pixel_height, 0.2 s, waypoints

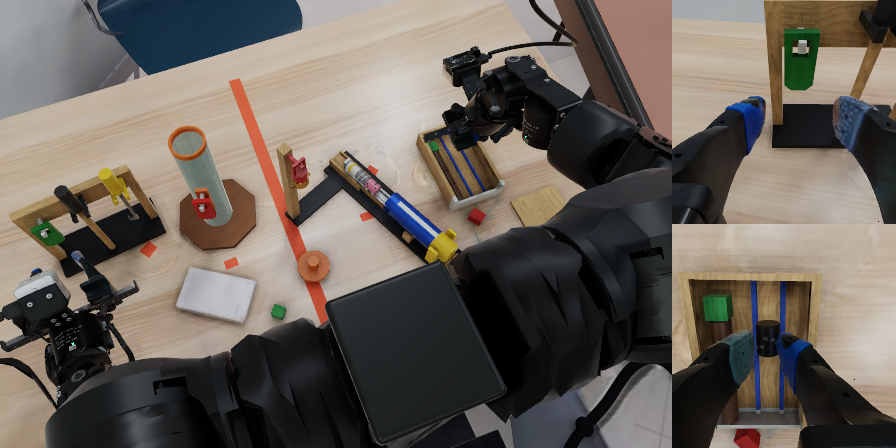R 195 754 495, -10 96 25, 93 0 36, 15. L -359 692 263, -46 17 87, 89 0 46, 43. Camera 798, 0 91 42, 100 0 0

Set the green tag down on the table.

R459140041500500500485 L057255104499499500501
